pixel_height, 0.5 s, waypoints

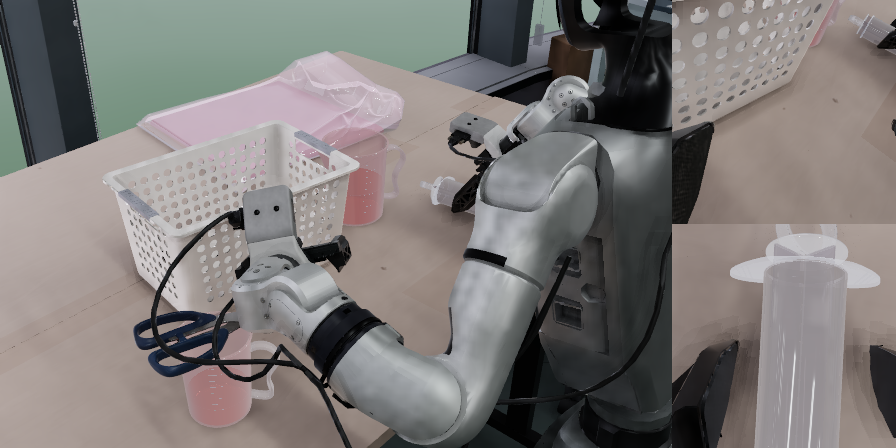R 195 582 1026, -46 83 32, 58 0 82, 66. L -36 489 738, 14 34 93, 96 -26 -5, 84. Camera 602, 0 52 85, 100 0 0

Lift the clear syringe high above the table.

R466197021500500501500
